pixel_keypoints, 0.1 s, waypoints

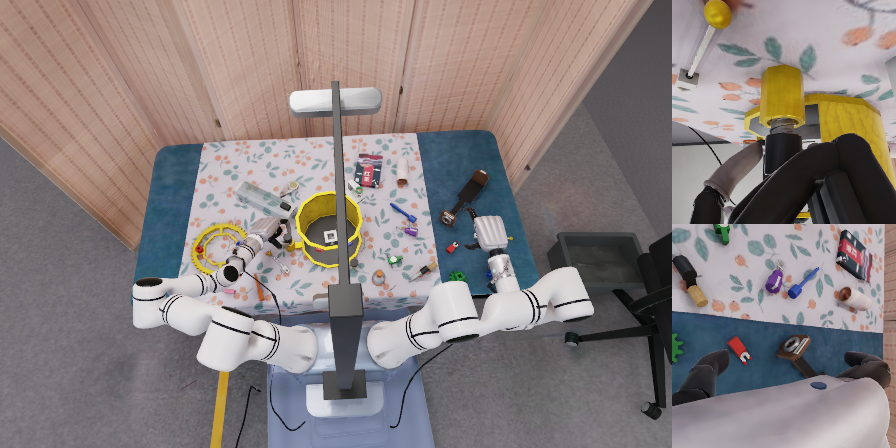R 410 15 1193, -42 -5 91, -7 -99 -8, 102, tips -12 71 143, -18 159 148, -26 82 95, -39 82 75, -57 86 66. L -166 50 1306, 78 37 50, 12 -88 46, 35, tips 17 92 118, 38 129 141, 39 81 90, 54 82 79, 65 87 60. Camera 1245, -2 -48 -88

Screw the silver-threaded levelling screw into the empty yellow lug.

L420512493451509503453534498t500500500i500500500
